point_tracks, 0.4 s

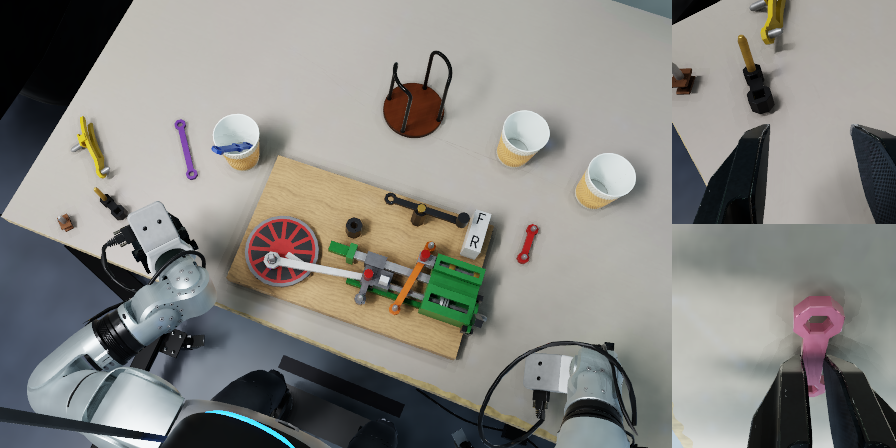R 373 240 901, 34 37 87, 21 -93 31, 9. L -272 -1 920, -50 -53 69, 85 -45 27, 39. Camera 944, 0 -33 -94
0: (596.2, 378.0, 0.798)
1: (593.8, 401.1, 0.897)
2: (595.4, 380.8, 0.906)
10: (177.2, 270.4, 0.837)
11: (169.3, 214.1, 0.928)
12: (131.8, 232.3, 0.912)

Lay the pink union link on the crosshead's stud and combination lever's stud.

0: (596.4, 377.8, 0.798)
1: (594.2, 397.8, 0.898)
2: (595.3, 383.8, 0.905)
10: (169.3, 259.9, 0.884)
11: (146.2, 211.9, 0.968)
12: (117.0, 239.9, 0.954)
